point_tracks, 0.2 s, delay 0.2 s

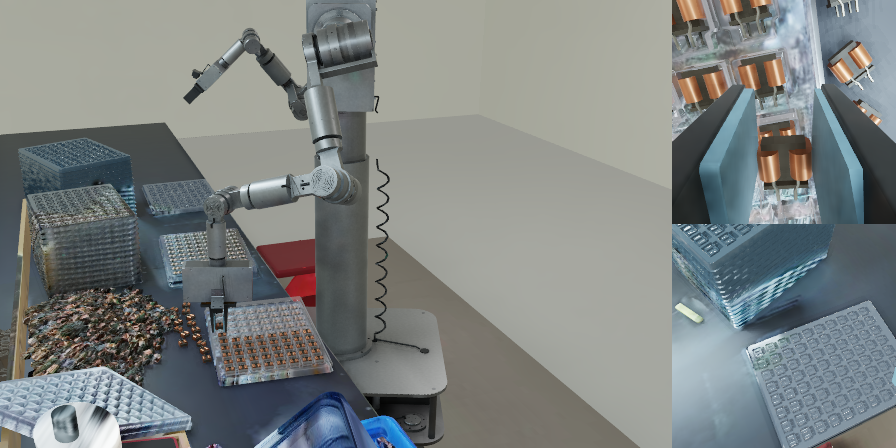R -479 -428 2580, -72 63 29, 5 -37 93, 82. L -265 229 1763, -2 95 32, -100 1 -7, 18. Base. Camera 885, 0 -94 -34
0: (216.5, 70.7, 2.545)
1: (188.7, 98.8, 2.533)
2: (195.6, 92.2, 2.627)
10: (218.0, 275.9, 1.725)
11: (211.2, 324.8, 1.762)
12: (228.1, 324.5, 1.765)
base: (0.000, 0.000, 0.000)

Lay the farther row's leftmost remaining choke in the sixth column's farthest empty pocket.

10: (230.1, 275.0, 1.737)
11: (224.8, 323.7, 1.774)
12: (240.0, 322.5, 1.780)
